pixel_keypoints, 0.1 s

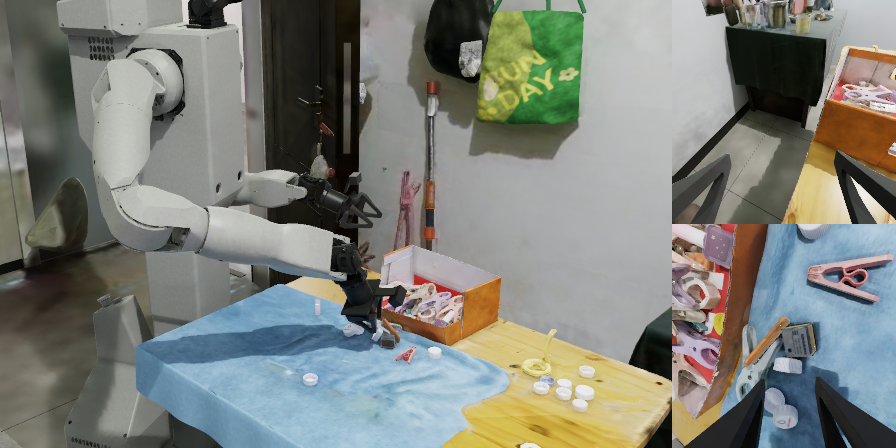R 87 225 1798, 36 72 59, -31 70 -65, 42. L 104 -13 2177, 89 41 -18, -33 33 -88, 90. Camera 889, 0 -94 -34

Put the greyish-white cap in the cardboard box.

R521597504542635502535663505 L499467499531502501542484497
